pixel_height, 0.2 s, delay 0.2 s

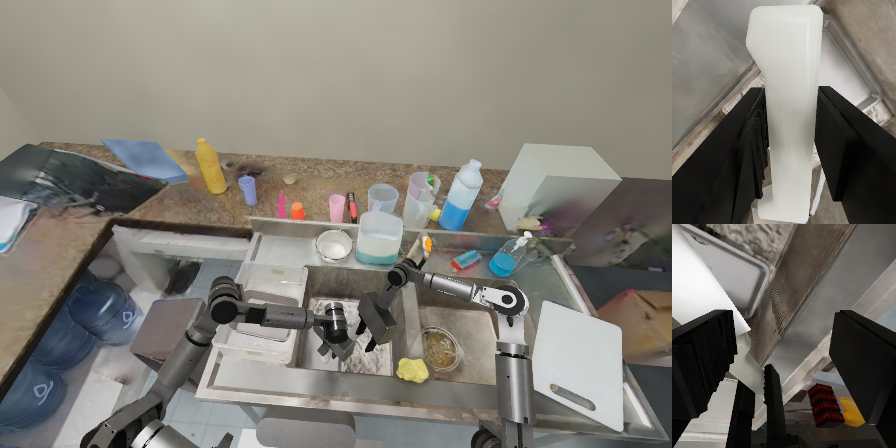R 117 984 401, -23 95 -21, 40 -11 -91, 57. L 8 1027 380, -1 100 0, -70 -1 72, 25. Camera 1123, 1 73 69, 100 -2 0

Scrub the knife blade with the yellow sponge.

R392347126497538477508 L332351096500500500475
